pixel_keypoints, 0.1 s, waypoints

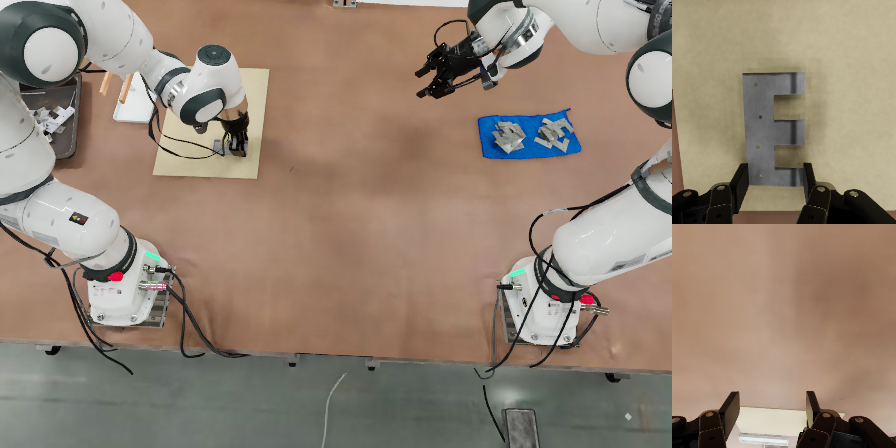R 225 -376 1119, -65 24 72, -1 94 -33, 63. L -270 -227 1209, -3 38 93, 5 -92 38, 51. Camera 1067, 2 -37 -93

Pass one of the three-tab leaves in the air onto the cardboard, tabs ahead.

R624265495584281497588323494 L403345509412371505410394512
